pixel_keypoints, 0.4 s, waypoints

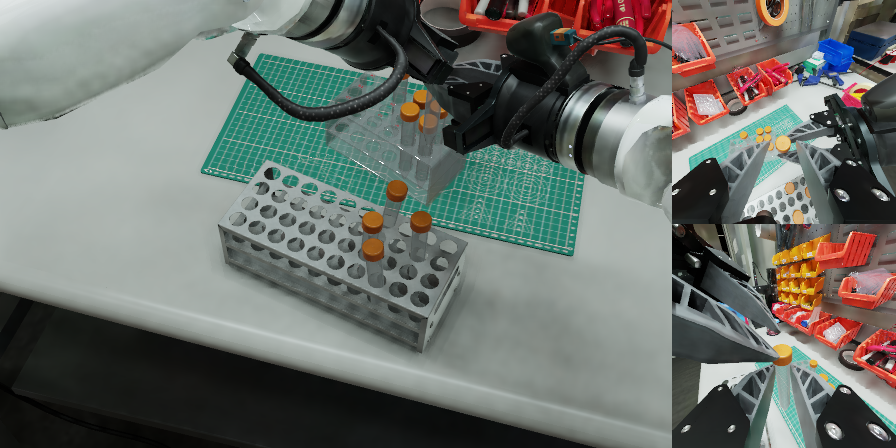R 95 -130 754, -63 -36 68, 75 -49 43, 15. L 82 -151 716, 57 5 82, 61 64 -47, 32. Camera 765, 0 -60 -80

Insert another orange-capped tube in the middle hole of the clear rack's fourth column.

R708343500596297504611283496 L527198520622275516580225519
